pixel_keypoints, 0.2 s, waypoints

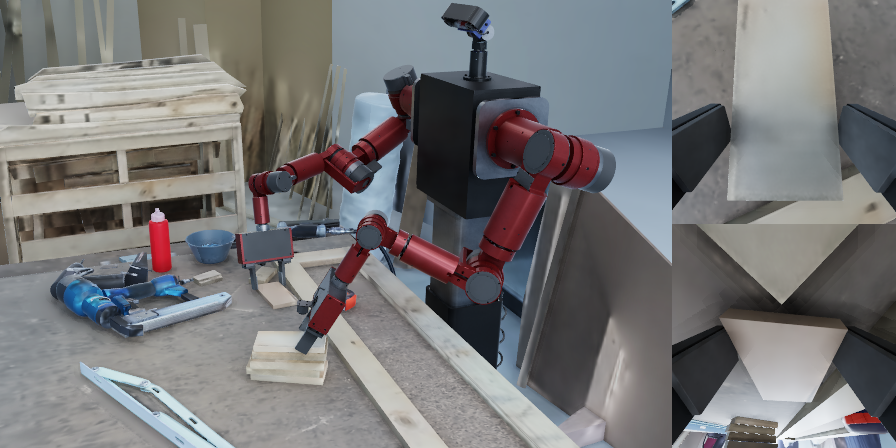R -187 163 2098, 9 99 7, 91 -12 41, 71. L -67 246 1659, -50 80 32, 5 -34 94, 78. Camera 893, 0 -94 -34

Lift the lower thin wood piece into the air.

R429523500419591501447584499 L497604500471652500467684500
